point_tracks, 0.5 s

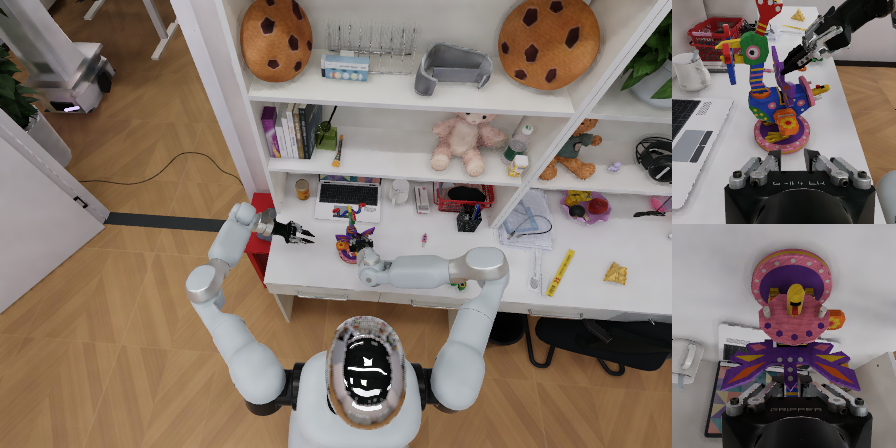R 78 43 1446, -16 -39 91, -98 19 -9, 16. L -96 61 1463, 84 28 46, -1 86 -50, 28. Camera 1442, -1 -49 -87
0: (362.3, 248.1, 1.337)
1: (359.8, 233.8, 1.447)
2: (351.2, 235.5, 1.444)
10: (285.8, 230.8, 1.408)
11: (312.1, 244.1, 1.451)
12: (312.7, 233.8, 1.475)

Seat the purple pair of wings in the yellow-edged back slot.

0: (361.7, 247.6, 1.335)
1: (357.2, 233.6, 1.445)
2: (352.4, 234.6, 1.443)
10: (285.7, 230.8, 1.408)
11: (312.1, 244.2, 1.451)
12: (312.6, 233.7, 1.475)
